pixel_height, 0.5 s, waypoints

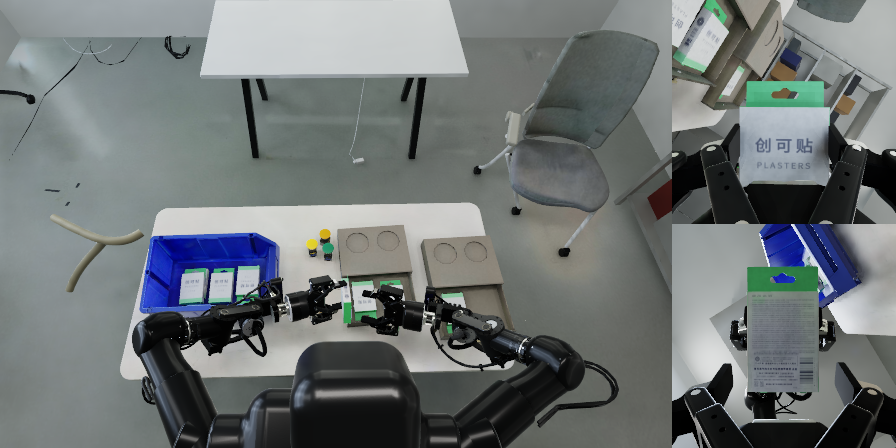R 82 1019 322, -96 14 23, 0 85 -52, 87. L 37 1044 363, 93 20 32, 1 -85 53, 72. Camera 1275, 1 87 49, 100 -1 0

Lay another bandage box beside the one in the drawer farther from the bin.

R349303250501499500501 L344294231500500500495
